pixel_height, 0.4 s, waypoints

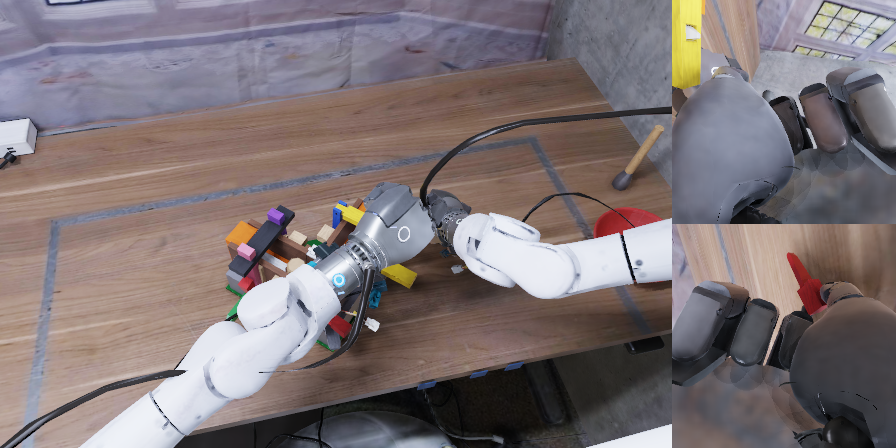R 206 839 540, 46 82 35, 60 0 -80, 15, tips -29 -145 245, -28 -170 248, -8 -135 151, 11 -139 143, 32 -146 135. L 113 652 471, 15 56 82, 73 -62 29, 25, tips -21 150 239, -20 182 240, 0 141 147, 18 144 139, 35 150 128. Camera 883, 0 83 56, 100 0 0

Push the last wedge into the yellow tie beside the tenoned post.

R445235053501500501485m500500500 L411209232500500500499t500500500i500500500r500500500
